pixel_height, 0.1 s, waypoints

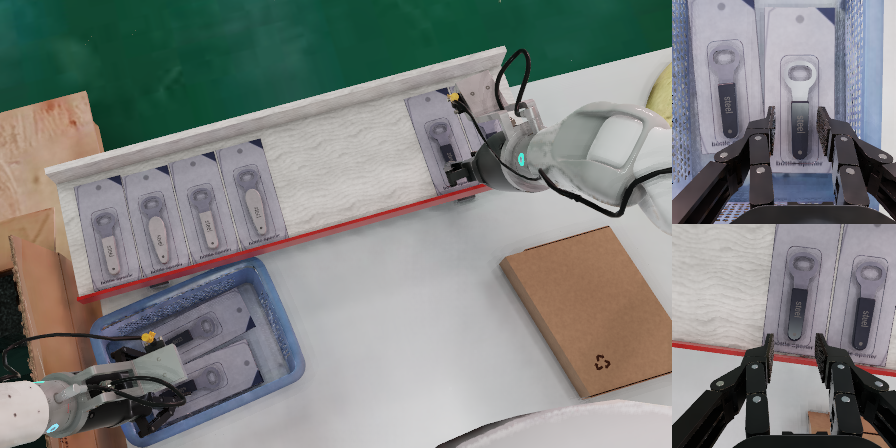R 179 1030 387, -16 93 33, 91 2 40, 34. L -226 1138 93, 37 91 17, 40 1 -92, 34. Camera 1201, 0 96 28, 100 0 0

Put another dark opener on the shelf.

R465164170501500500500 L179387060499500500499
